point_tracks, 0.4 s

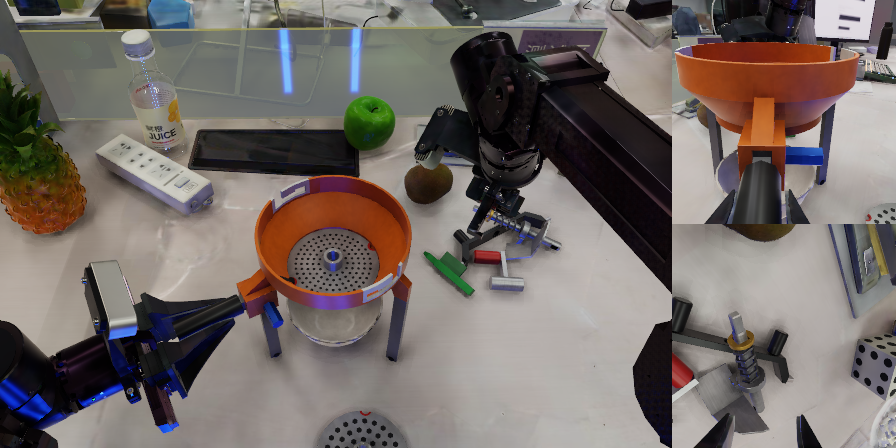R 209 -45 684, 27 24 93, 49 -87 8, 29. L -115 89 551, 88 -38 28, 47 67 -57, 20. Camera 604, 0 -65 -76
0: (510.4, 151.2, 0.572)
1: (499.1, 204.5, 0.682)
2: (518.0, 169.4, 0.686)
10: (96.4, 371.5, 0.517)
11: (226.5, 331.6, 0.540)
12: (211.7, 299.9, 0.563)

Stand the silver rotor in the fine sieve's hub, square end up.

0: (490.7, 155.1, 0.589)
1: (486.2, 205.8, 0.699)
2: (503.2, 170.4, 0.703)
10: (96.6, 371.5, 0.517)
11: (222.8, 323.4, 0.545)
12: (215.5, 307.7, 0.557)
